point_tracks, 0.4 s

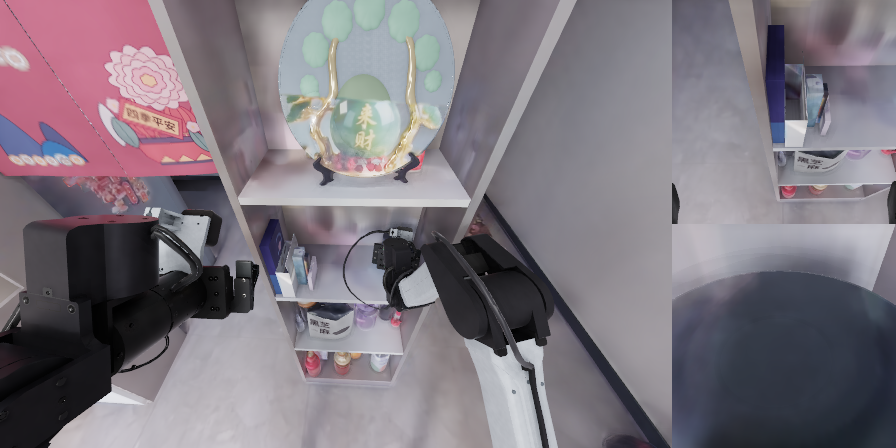R 188 75 739, 23 -35 91, 97 13 -19, 85. L -178 73 371, 6 -12 99, 100 2 -6, 97. Camera 630, -3 -74 -67
0: (395.9, 267.9, 0.630)
1: (378.8, 245.4, 0.749)
2: (412.9, 250.5, 0.729)
10: (163.1, 305.0, 0.252)
11: (259.4, 271.3, 0.368)
12: (187.7, 269.1, 0.375)

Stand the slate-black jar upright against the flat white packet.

0: (396.2, 266.8, 0.620)
1: (385.1, 244.5, 0.735)
2: (406.5, 247.7, 0.723)
10: (163.1, 305.0, 0.252)
11: (259.7, 271.4, 0.368)
12: (187.4, 269.0, 0.375)
